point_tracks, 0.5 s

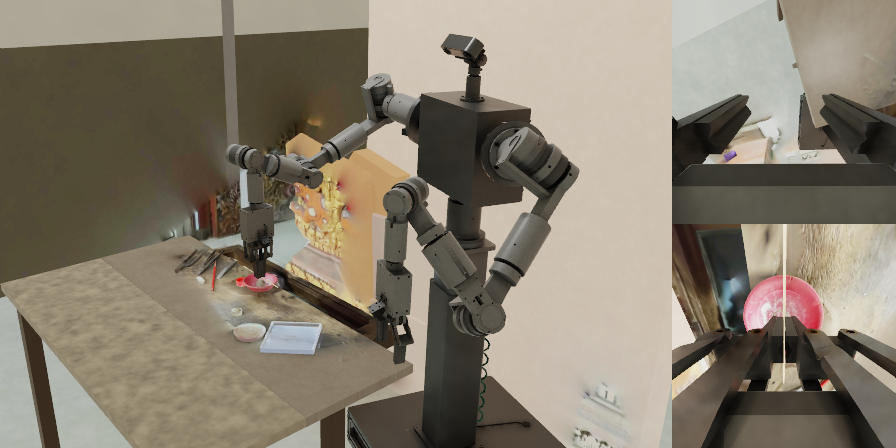R -227 143 1971, 0 94 35, -79 22 -58, 1. L 119 278 1449, -1 93 37, -34 -35 87, 74. Camera 861, 0 -94 -34
0: (257.7, 234.6, 1.930)
1: (262.6, 271.3, 1.978)
2: (256.5, 273.1, 1.965)
10: (392.6, 302.4, 1.404)
11: (381.5, 340.2, 1.490)
12: (399.5, 362.5, 1.408)

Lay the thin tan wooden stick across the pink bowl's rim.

0: (257.8, 236.3, 1.932)
1: (262.5, 273.0, 1.979)
2: (256.8, 274.7, 1.968)
10: (392.3, 302.1, 1.402)
11: (381.1, 339.9, 1.488)
12: (399.1, 362.3, 1.406)
